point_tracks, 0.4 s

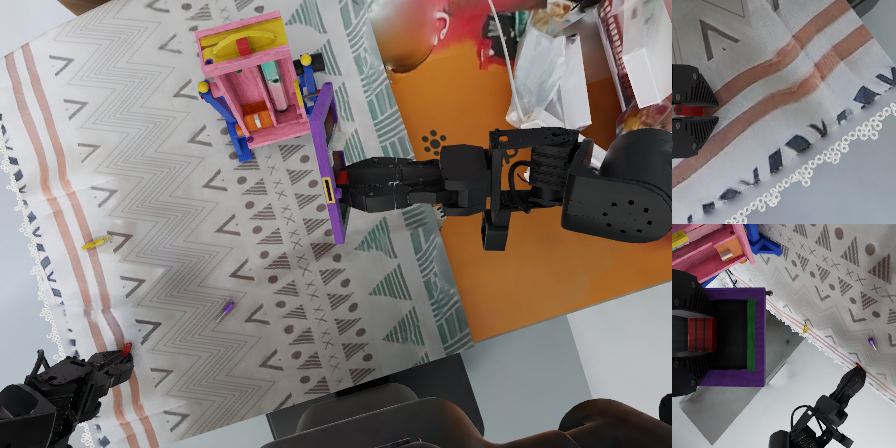R 17 -52 589, -98 3 21, -14 66 -73, 32. L -386 245 791, -1 0 100, -94 -33 -1, 10. Camera 808, 1 1 -100
0: (441.0, 180.5, 0.564)
1: (351.0, 173.5, 0.608)
2: (346.3, 196.7, 0.570)
10: (83.1, 385.4, 0.671)
11: (112.6, 358.1, 0.790)
12: (128.5, 363.5, 0.791)

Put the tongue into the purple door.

0: (440.9, 180.7, 0.564)
1: (349.6, 180.4, 0.597)
2: (347.8, 189.5, 0.582)
10: (74.2, 392.4, 0.645)
11: (108.9, 364.1, 0.765)
12: (119.9, 367.8, 0.765)
